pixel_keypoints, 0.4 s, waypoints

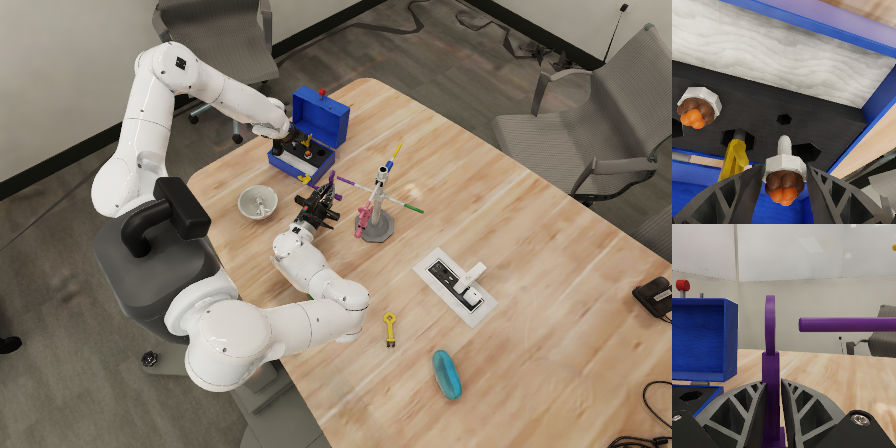R -18 -114 1240, 46 -78 41, 89 40 -24, 10. L -148 -295 1385, 15 3 99, -96 -25 16, 26. Camera 1146, 0 -51 -86

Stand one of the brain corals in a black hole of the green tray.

R476490500491443499498447501 L447356495452369495462372496
